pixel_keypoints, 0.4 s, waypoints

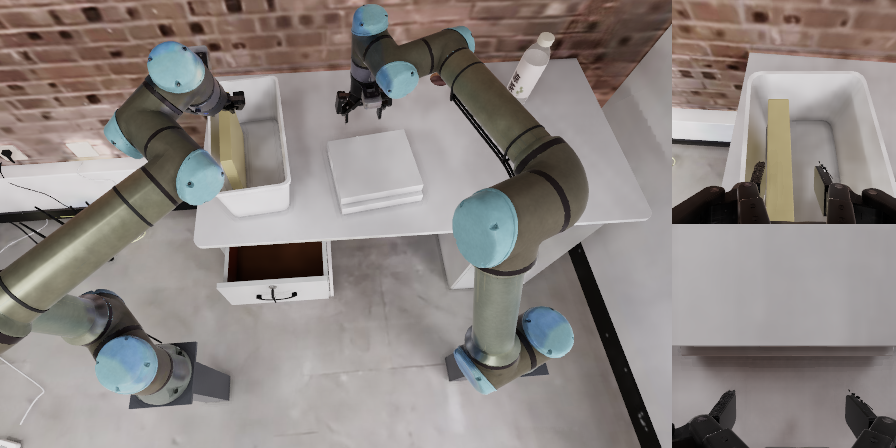R 74 -297 1088, 0 41 91, -98 17 -8, 88. L -266 -267 906, -4 -9 100, 99 -12 3, 43. Camera 914, -1 -45 -89

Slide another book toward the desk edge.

R529296500545338500507346500 L422352523445363518422351519
